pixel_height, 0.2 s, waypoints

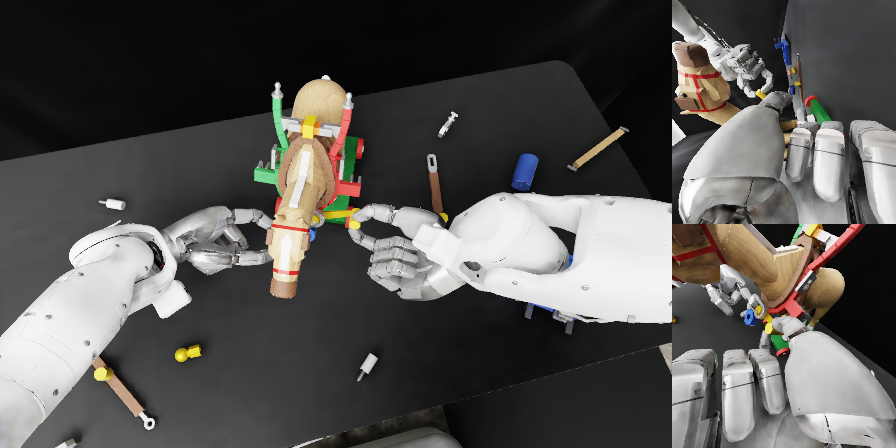R 26 569 206, -89 7 46, 16 -87 46, 13, tips -37 -89 191, -35 -109 191, -18 -80 94, 2 -81 88, 23 -81 82. L -95 636 190, 92 32 -23, 3 53 85, 20, tips -39 85 193, -38 112 193, -17 77 97, 3 78 91, 24 78 85. Camera 727, 0 94 34, 100 0 0

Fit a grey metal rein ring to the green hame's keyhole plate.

R356226151502508513487i500500500l500500500 L259244097497495508502t500500500i500500500l500500500
